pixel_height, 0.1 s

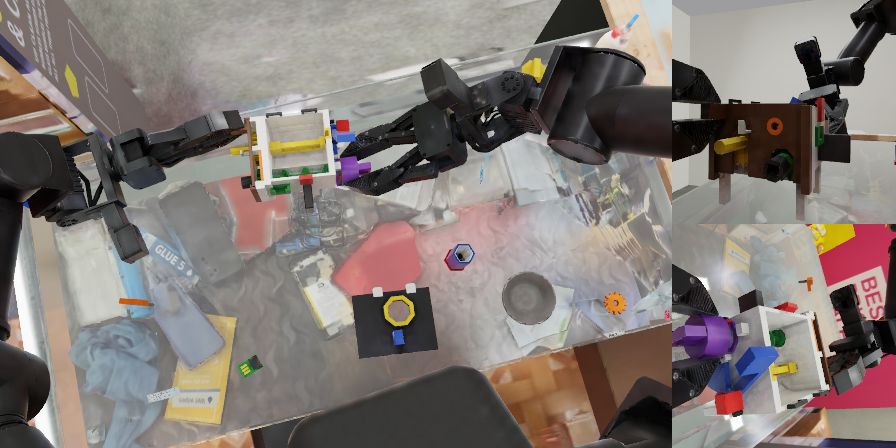R 24 911 263, -84 49 -22, -13 22 97, 39. L -141 864 316, 93 0 37, 0 100 1, 14. Camera 961, 0 98 20, 100 0 0

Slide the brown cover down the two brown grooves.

R353171050500500500461 L233125094500500500486
